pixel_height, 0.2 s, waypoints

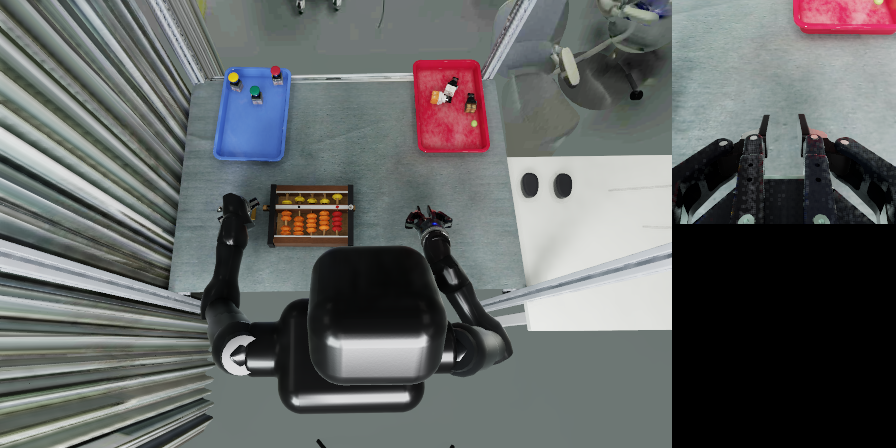R 251 1129 392, -1 67 74, 100 0 1, 29. L -335 1217 419, -18 94 29, -86 -1 -51, 28. Camera 1247, -1 96 30, 100 2 0

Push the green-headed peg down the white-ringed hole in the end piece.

R423210118500500500501 L241212024500500499501
